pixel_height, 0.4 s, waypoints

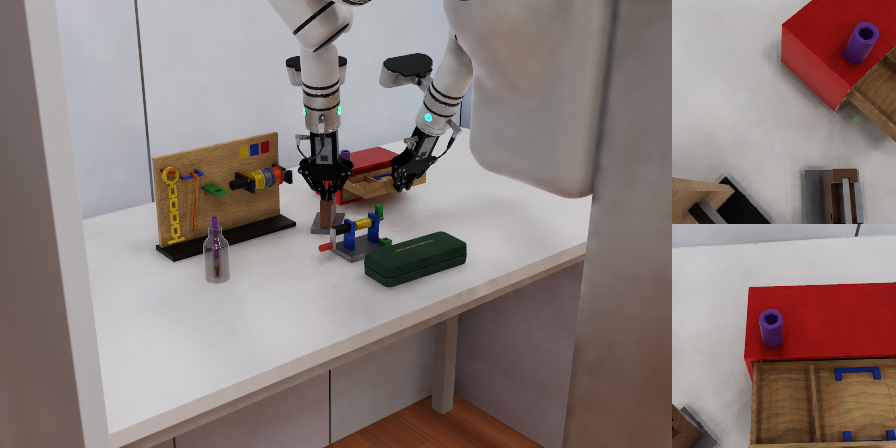R 120 525 1437, -28 88 38, 81 0 59, 12. L -15 516 1353, 3 97 26, 99 0 -12, 5. Camera 578, 0 39 92, 100 0 0

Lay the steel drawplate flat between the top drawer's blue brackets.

R403184053500500500513 L327192068500500500495
